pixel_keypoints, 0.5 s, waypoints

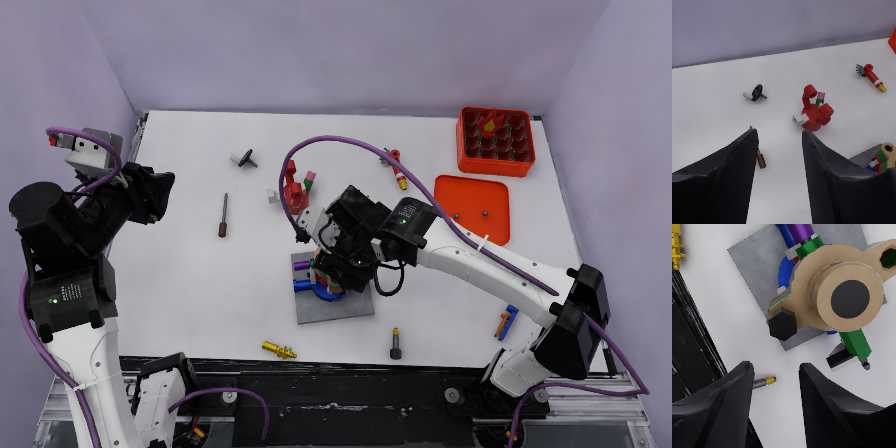R 21 94 849, -44 31 84, 34 -81 48, 32. L -275 -76 700, 30 -75 59, 95 21 -22, 32. Camera 965, 0 -51 -86

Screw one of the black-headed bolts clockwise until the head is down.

R542549503502587502510556499 L277515500336430501309422499
